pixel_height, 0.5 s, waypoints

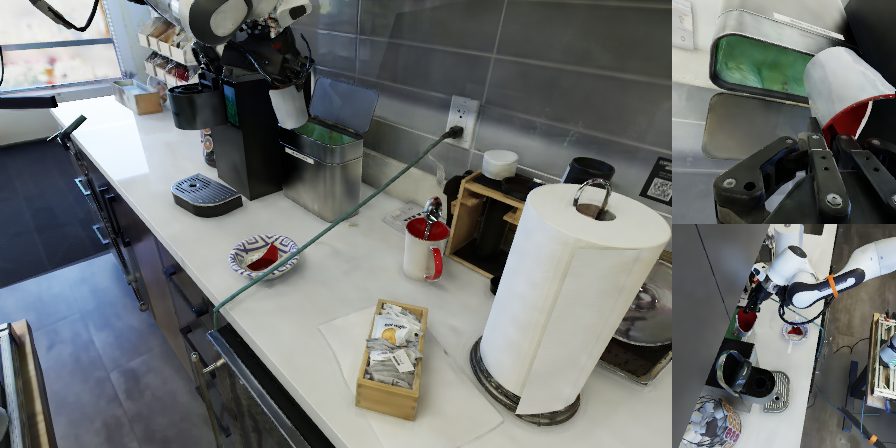R -84 202 904, 26 78 57, -88 -6 47, 8. Camera 540, 1 54 84, 100 -1 0

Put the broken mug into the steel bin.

R313081341506497500492
